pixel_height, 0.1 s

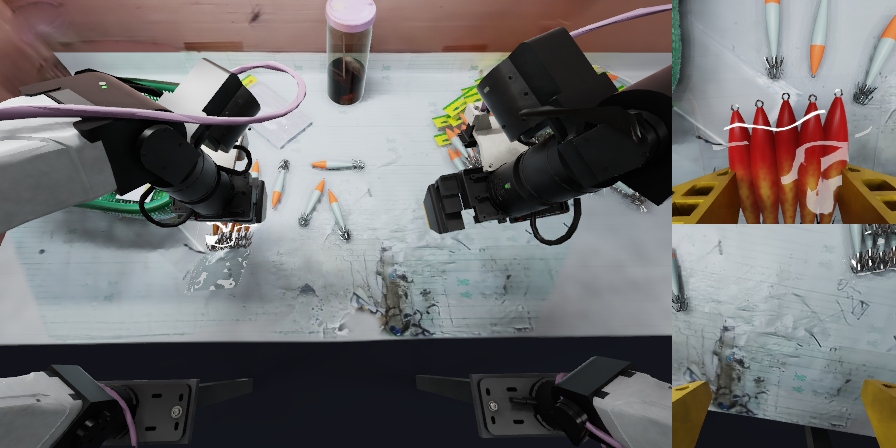R 187 386 196, -6 97 25, 98 1 20, 94. L -152 431 216, 1 98 22, 100 -1 -3, 54. Camera 550, 0 91 41, 100 0 0

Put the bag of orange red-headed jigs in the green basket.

R475208164500500500501 L207188146498505502460
